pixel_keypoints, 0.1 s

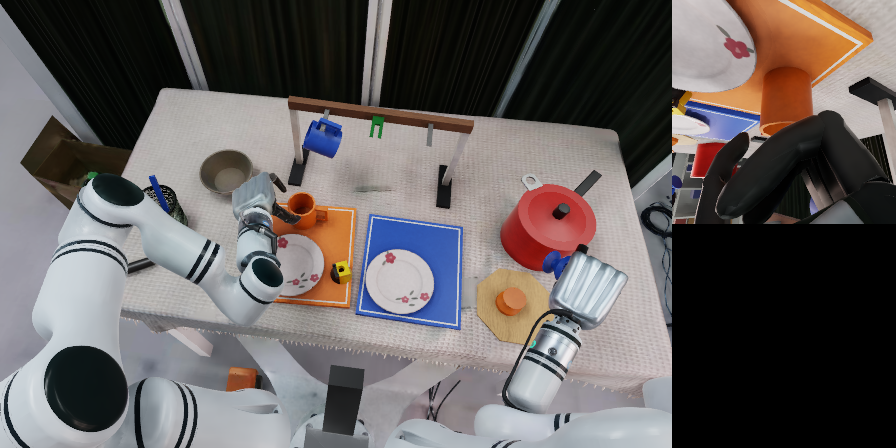R 403 83 745, 3 -22 97, 42 -88 -21, 48, tips -25 95 122, -41 133 137, -37 79 86, -44 88 62, -63 86 55. L -94 -38 863, 65 9 75, -40 -80 44, 67, tips 8 84 128, 25 139 144, 24 83 82, 40 84 70, 57 81 61. Camera 834, 0 -47 -88

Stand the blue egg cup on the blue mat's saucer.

R756604486716575482720559497t500500500i500499500 L405460500445445502462499498t500501499i500500500
